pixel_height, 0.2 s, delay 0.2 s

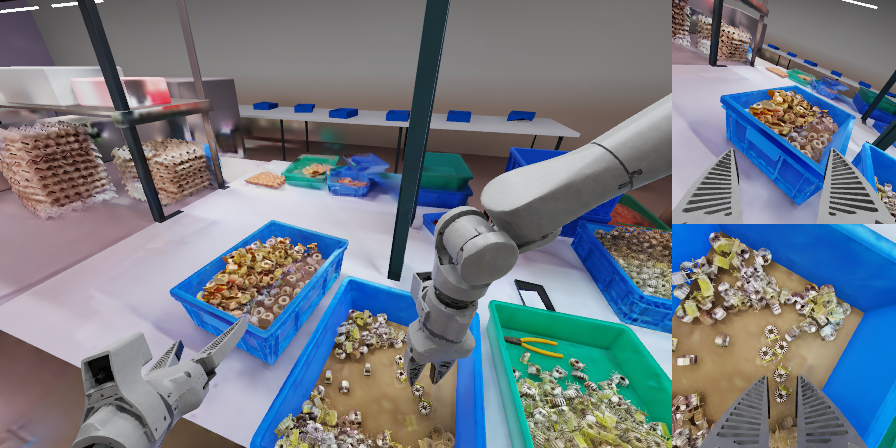R 168 526 309, -1 100 7, 99 0 12, 37. L -233 430 332, 0 38 92, 94 -32 13, 119. Base. Camera 594, 0 50 87, 100 0 0

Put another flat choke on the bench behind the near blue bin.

R422379062500501500499 L211335165 B500500500
